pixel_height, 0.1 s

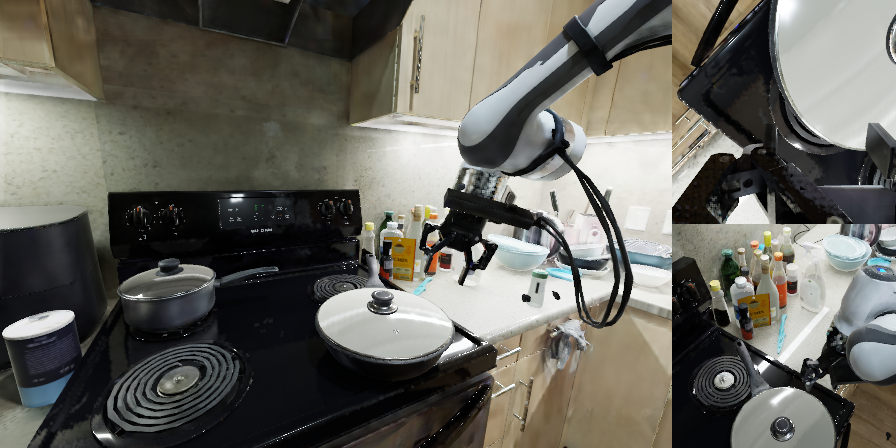R 229 213 532, -22 97 6, -93 -23 29, 67. Camera 365, 0 20 98, 100 -2 0

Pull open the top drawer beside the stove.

R462275152506504508499
